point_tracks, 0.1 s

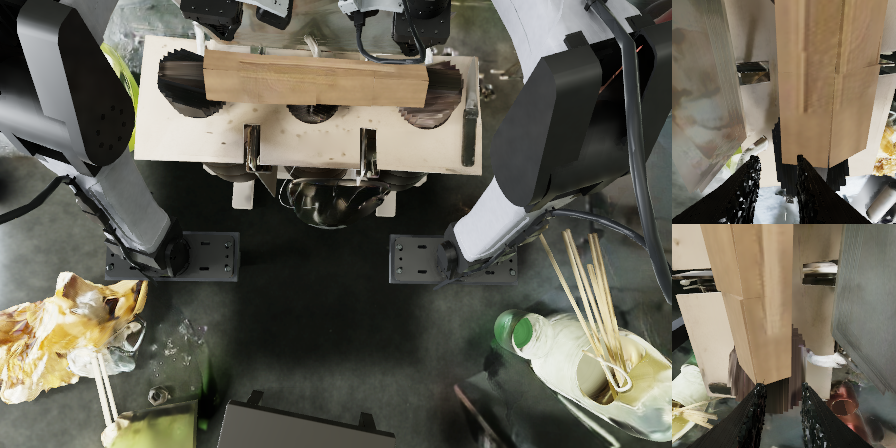R 106 -255 587, 0 18 98, 8 -98 17, 24. L -155 -279 589, -8 20 98, -10 97 -21, 24. Camera 1144, 3 -9 -100
0: (430.1, -21.9, 0.469)
1: (410.8, 56.8, 0.583)
2: (412.3, 28.5, 0.591)
10: (207.4, -43.6, 0.472)
11: (223.8, 40.4, 0.585)
12: (228.7, 12.9, 0.594)

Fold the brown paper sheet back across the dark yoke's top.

0: (424.5, -19.6, 0.492)
1: (405.7, 61.7, 0.601)
2: (406.0, 36.2, 0.613)
10: (209.2, -39.6, 0.488)
11: (227.4, 45.7, 0.598)
12: (231.2, 20.0, 0.610)
